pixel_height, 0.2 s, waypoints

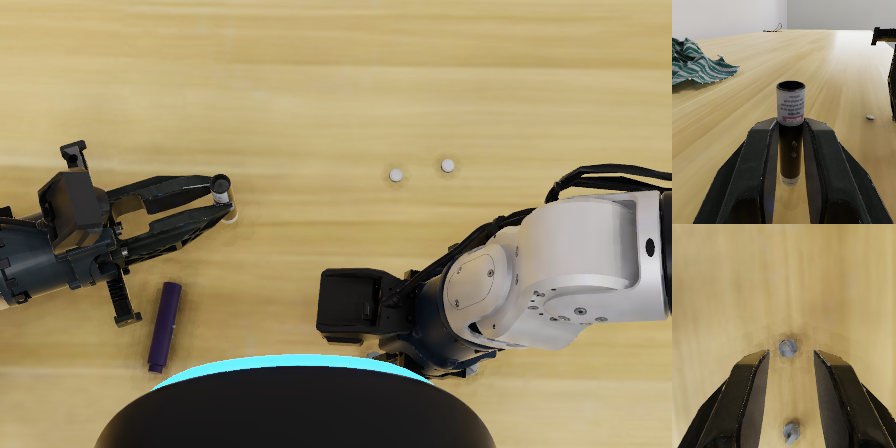R 39 802 170, -38 93 2, 9 2 100, 23. L -66 773 257, 95 -1 32, 32 -1 -95, 12. Camera 842, 1 95 30, 100 -1 0

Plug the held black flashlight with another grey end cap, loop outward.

R385354038500498499501 L212199068500500500488
